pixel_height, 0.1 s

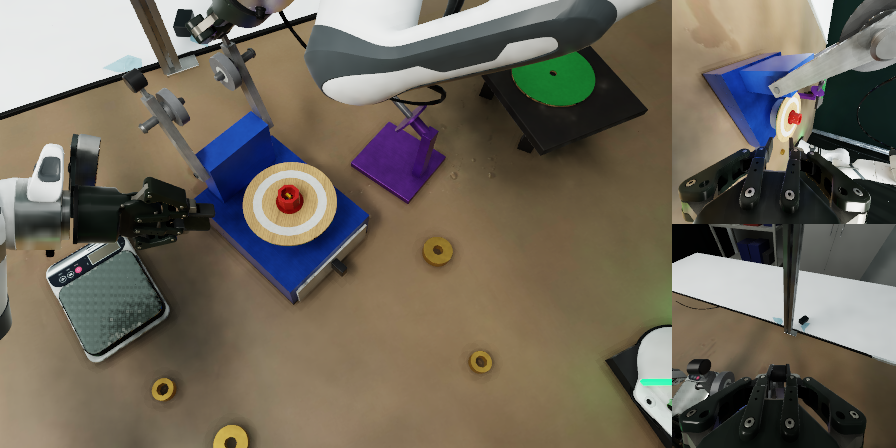R -166 470 531, -46 77 44, 69 0 72, 23. L -195 610 302, 87 45 20, 41 -88 22, 30. Camera 788, 0 90 43, 100 0 0

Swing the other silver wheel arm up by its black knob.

R217026315500500500477 L212224160510494484499
